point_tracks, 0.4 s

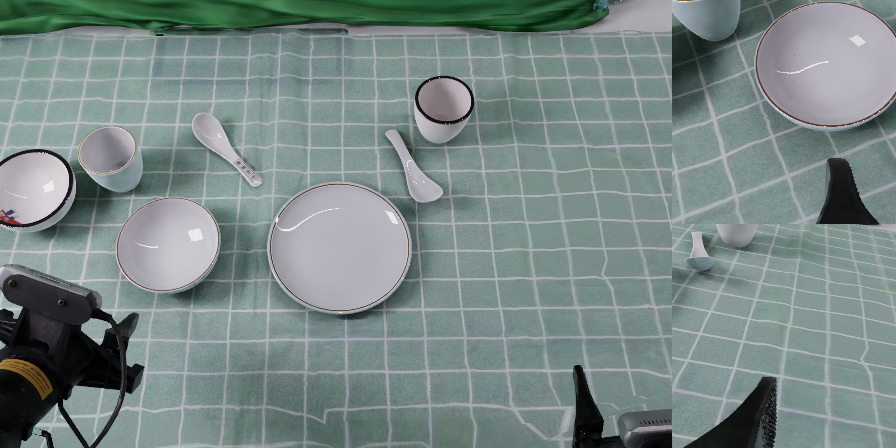R 290 144 627, -3 -67 74, 98 -16 -11, 99. L -230 93 655, 18 -32 93, 93 37 -6, 41. Camera 761, 0 -43 -90
0: (689.9, 496.5, 0.538)
1: (573.9, 382.1, 0.634)
2: (701.0, 365.6, 0.620)
10: (33.4, 381.1, 0.543)
11: (134.6, 328.1, 0.653)
12: (79.6, 305.4, 0.657)

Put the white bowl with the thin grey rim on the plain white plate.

10: (87.2, 330.8, 0.561)
11: (170.3, 315.3, 0.678)
12: (124.9, 281.0, 0.680)
